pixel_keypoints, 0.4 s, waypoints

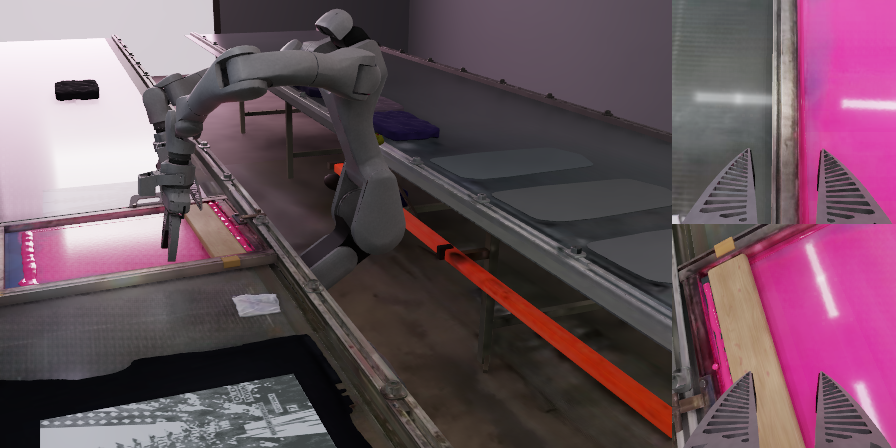R -452 -43 2300, 23 96 14, -97 23 1, 83. L -439 69 2014, -16 95 27, -37 -32 87, 86. Base. Camera 833, 0 -94 -34

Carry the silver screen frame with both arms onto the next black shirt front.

R319405515343461510313464528 L339474500330530498338549502 B500500500
